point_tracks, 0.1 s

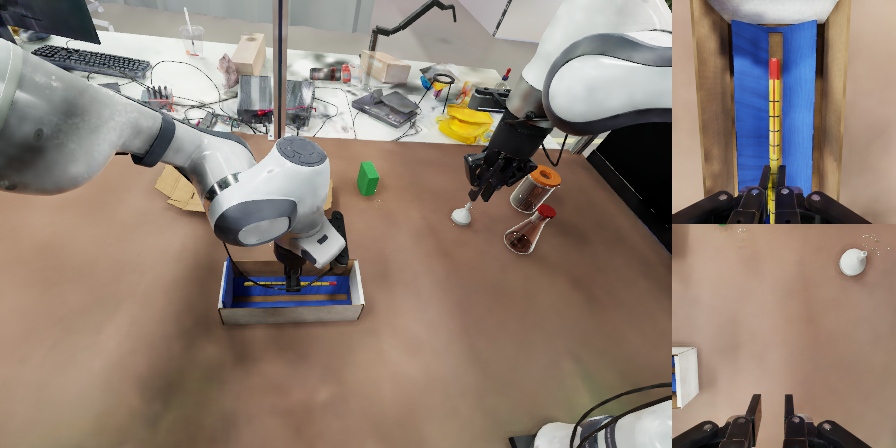R 281 -59 643, -13 64 76, 99 0 16, 22. L -95 123 708, -14 64 76, 9 77 -63, 7. Camera 717, 13 -63 -76
0: (513.5, 142.7, 0.551)
1: (470.6, 193.4, 0.639)
2: (490.2, 193.7, 0.646)
10: (294.1, 249.1, 0.617)
11: (291.6, 287.2, 0.699)
12: (291.5, 276.1, 0.716)

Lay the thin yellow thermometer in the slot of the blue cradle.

0: (513.5, 142.8, 0.551)
1: (470.6, 193.5, 0.639)
2: (490.3, 193.8, 0.646)
10: (298.2, 258.2, 0.647)
11: (295.9, 292.1, 0.732)
12: (295.8, 284.1, 0.745)
